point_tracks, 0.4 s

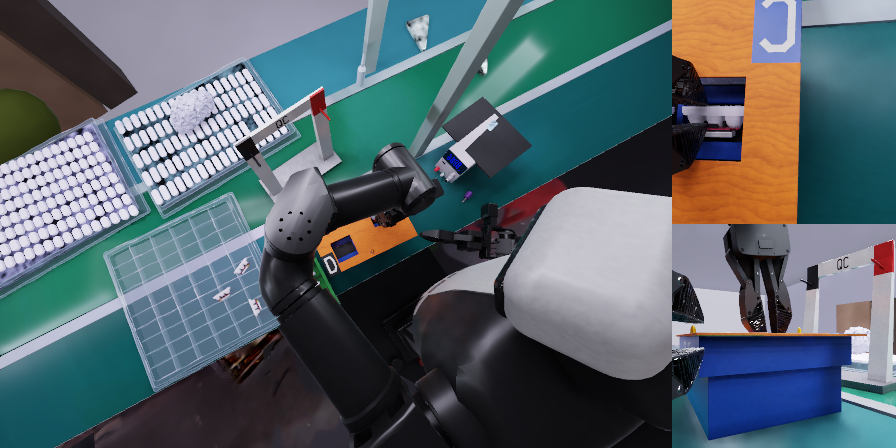R 275 32 823, -99 -15 3, 0 19 98, 20. L 127 -29 840, -7 5 100, 42 91 -2, 13. Camera 927, 0 -19 -98
0: (463.5, 240.3, 0.819)
1: (426.8, 233.2, 0.803)
2: (422.6, 235.2, 0.842)
10: (385.9, 210.9, 0.720)
11: (378.4, 219.4, 0.839)
12: (373.9, 210.0, 0.840)

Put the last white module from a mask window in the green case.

0: (463.4, 240.3, 0.819)
1: (426.7, 233.2, 0.803)
2: (422.5, 235.2, 0.842)
10: (385.9, 210.8, 0.721)
11: (377.7, 217.6, 0.840)
12: (375.0, 211.9, 0.841)
